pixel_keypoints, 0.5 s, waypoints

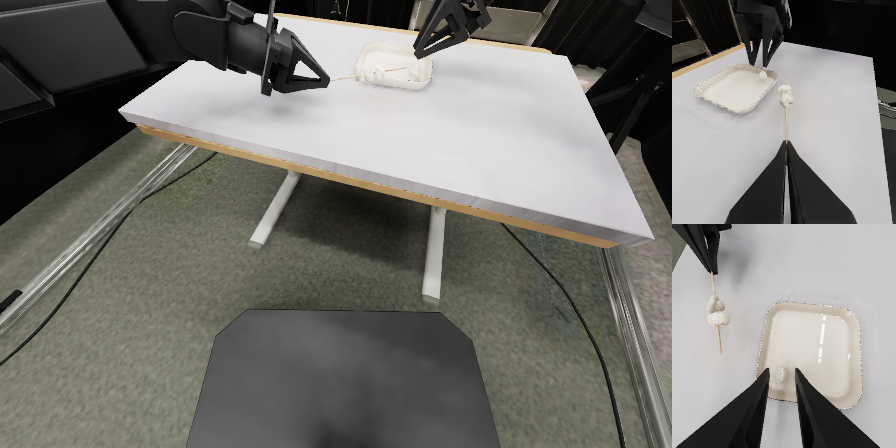R 153 -317 382, -61 33 72, 13 -85 51, 29. L -22 -234 346, 88 10 46, 17 85 -50, 1. Base. Camera 226, 1 -51 -86

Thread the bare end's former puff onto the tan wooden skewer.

R661132515586247517584232509 L409230493489290498487282491 B500500500
